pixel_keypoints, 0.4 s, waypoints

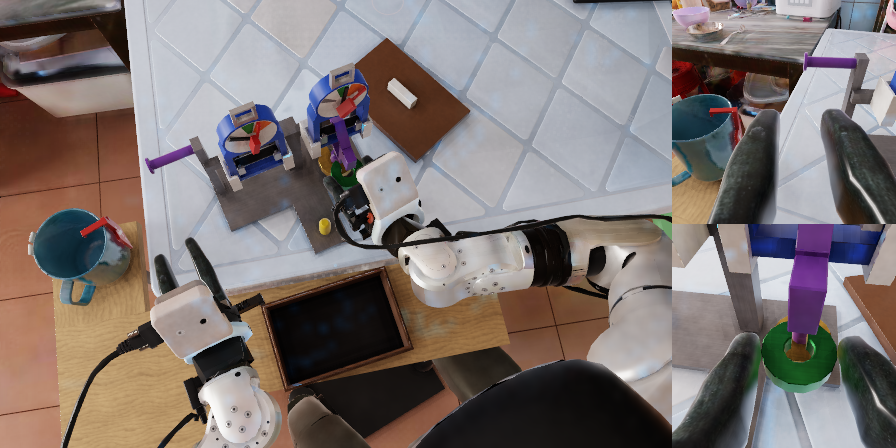R 17 -59 626, -48 -66 58, 85 -50 14, 40. L -156 30 513, -44 -82 36, 90 -42 12, 22. Camera 680, 0 -25 -97

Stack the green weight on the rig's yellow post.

R570531500508435504522424495 L387714500364531500320561499
